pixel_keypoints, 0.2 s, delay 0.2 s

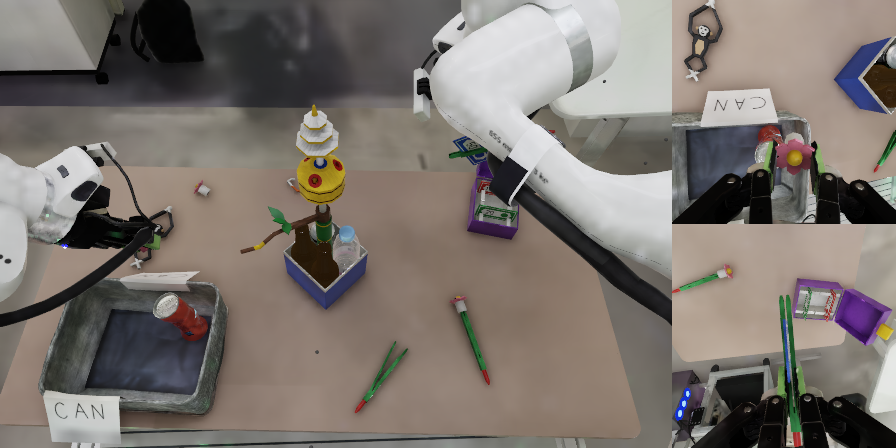R 250 -128 749, 25 43 87, -1 -89 45, 9. L -311 31 783, 34 26 90, 94 -11 -32, 33. Camera 952, 0 -51 -86

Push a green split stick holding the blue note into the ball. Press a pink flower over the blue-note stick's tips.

R666306464652392478649376472 L261503454330526465320529453
